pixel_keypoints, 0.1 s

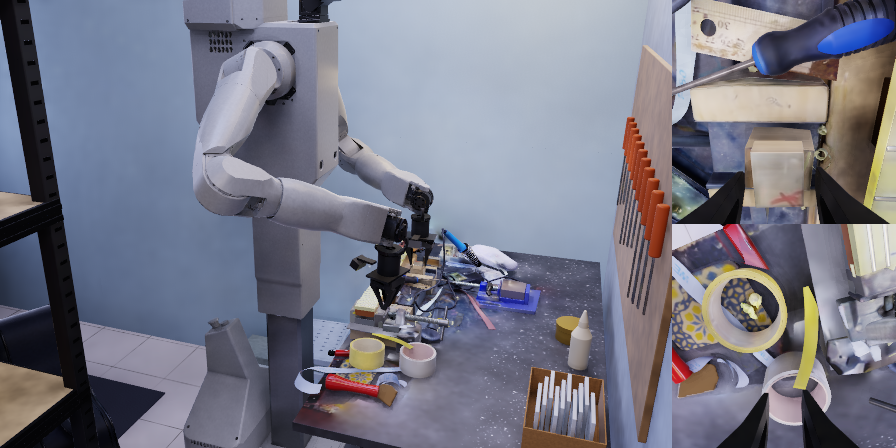R 126 203 1633, -5 93 37, 61 -27 75, 20. L 266 123 2072, -2 96 29, -95 -10 29, 44. Base. Camera 912, 0 -94 -34

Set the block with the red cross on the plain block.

R553555500546622502552615498 L583495497569546498591550496 B500500500
